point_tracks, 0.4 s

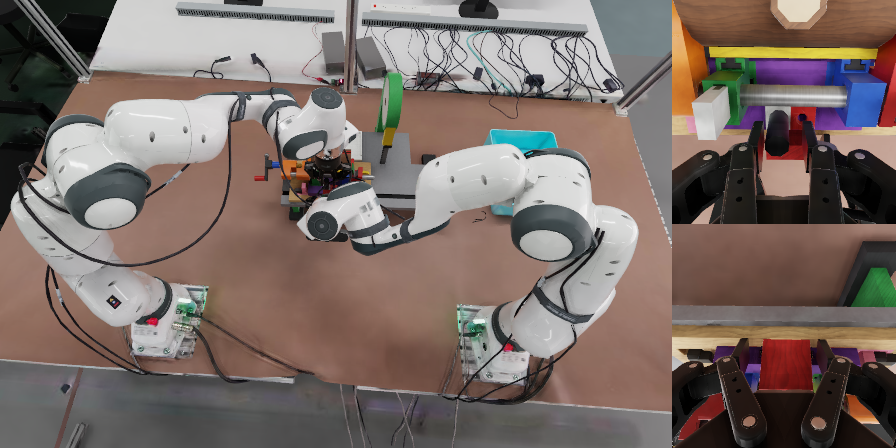R -18 -81 1084, 4 -25 97, -100 -3 3, 64. L -24 -131 1050, -1 42 91, 100 3 -1, 32. Camera 1113, 1 -41 -91
0: (328.4, 206.3, 0.968)
1: (343.6, 199.3, 1.083)
2: (317.6, 198.5, 1.085)
10: (327.6, 159.4, 0.941)
11: (336.5, 182.3, 1.050)
12: (319.9, 181.8, 1.051)

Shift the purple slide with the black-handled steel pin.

0: (328.5, 206.3, 0.967)
1: (343.0, 199.5, 1.083)
2: (317.0, 198.7, 1.084)
10: (326.0, 161.2, 0.943)
11: (335.2, 183.5, 1.052)
12: (318.8, 183.1, 1.052)
